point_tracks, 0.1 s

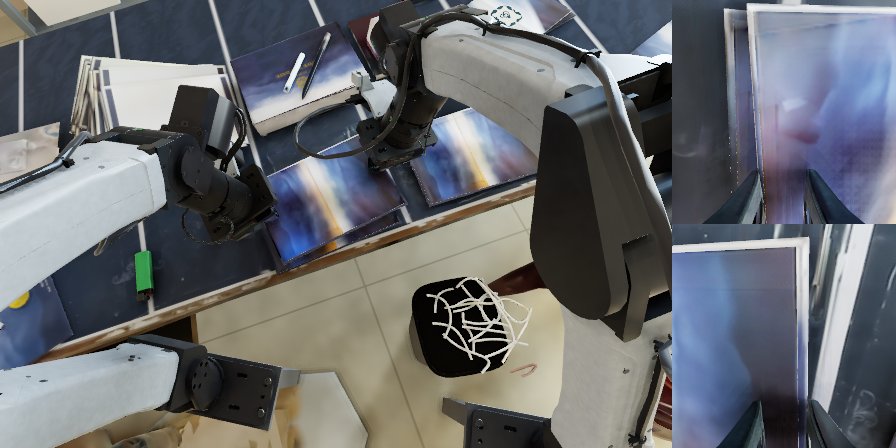R 70 -96 596, -20 36 91, 88 -33 32, 23. L -108 -10 574, 31 20 93, 83 -54 -15, 22. Camera 562, -9 -36 -93
0: (407.8, 117.3, 0.486)
1: (368.2, 167.6, 0.589)
2: (390.8, 160.1, 0.602)
10: (219.1, 195.9, 0.462)
11: (276.8, 209.8, 0.571)
12: (255.0, 224.7, 0.577)

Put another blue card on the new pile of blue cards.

0: (429.0, 102.7, 0.460)
1: (376.0, 159.4, 0.554)
2: (397.1, 153.1, 0.572)
10: (249.6, 162.4, 0.445)
11: (311.5, 173.9, 0.547)
12: (290.9, 190.0, 0.560)
